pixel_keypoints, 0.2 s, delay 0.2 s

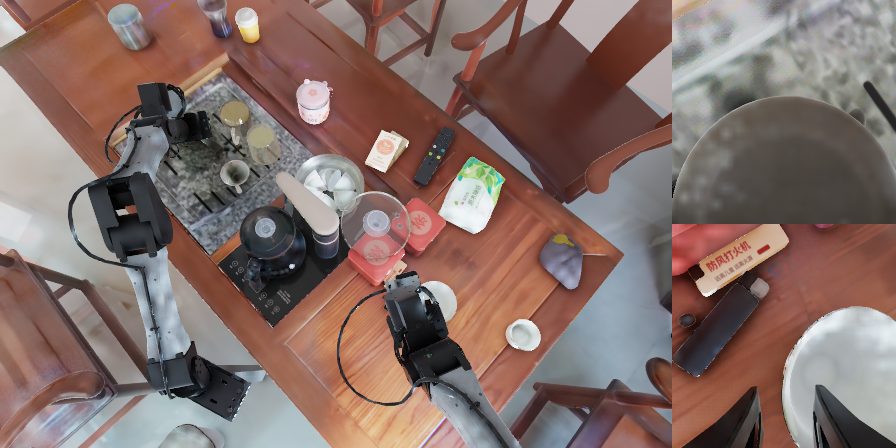R 165 177 819, 16 -16 97, 92 -32 -21, 28. L -390 -251 1047, -2 -25 97, 98 -21 -3, 97. Camera 896, 0 -34 -94

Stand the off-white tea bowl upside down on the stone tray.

R580659528569627523587619525 L324348398372340407324361415
